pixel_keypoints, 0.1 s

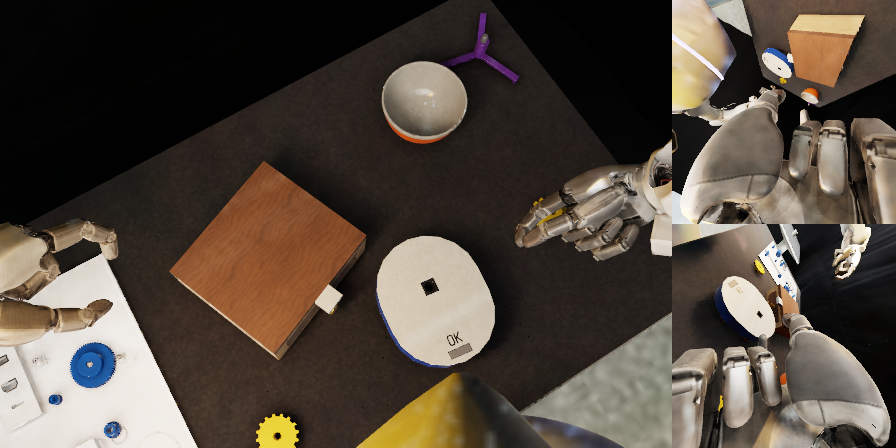R 237 23 827, -80 60 7, -11 -4 -99, 41, tips -46 -68 197, -43 -120 200, -22 -78 99, -2 -81 93, 16 -87 81. L -234 57 670, 58 24 78, -1 -96 30, 40, tips -46 72 192, -45 126 198, -20 79 100, 0 81 94, 18 85 83. Camera 955, 0 -30 -95

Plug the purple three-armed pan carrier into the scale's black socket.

R776423501691508508700510504t500500500m500500500l500500500 L151550500270539501264634499
